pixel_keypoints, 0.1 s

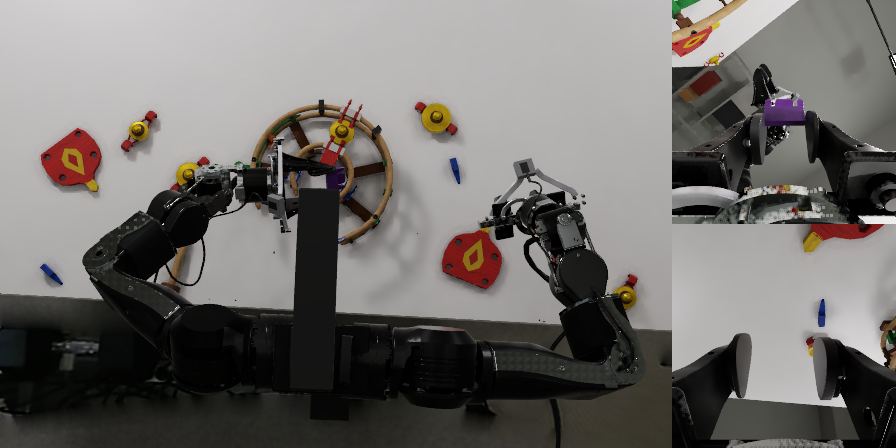R 309 -39 1434, -8 -32 94, -98 19 -2, 51. L -11 -69 1385, 99 -8 6, -5 -89 -45, 37. Camera 1560, 0 -15 -99

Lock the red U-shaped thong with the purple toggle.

R700499500700460500657471500 L430420504499387514501403502
